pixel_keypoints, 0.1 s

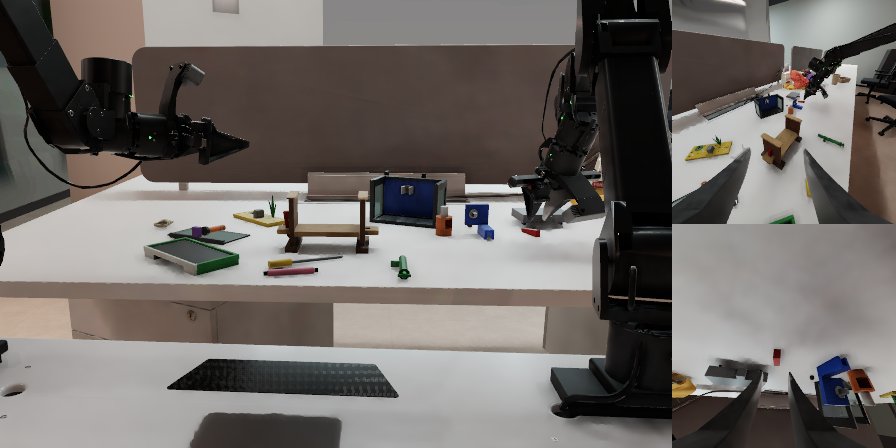R 349 -16 1032, -13 77 62, -95 8 -30, 28. L -151 -119 871, 86 0 52, 51 21 -84, 59. Camera 264, 0 -97 -23

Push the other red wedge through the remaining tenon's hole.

R727400500712487498692490499 L313368500408381498386374502
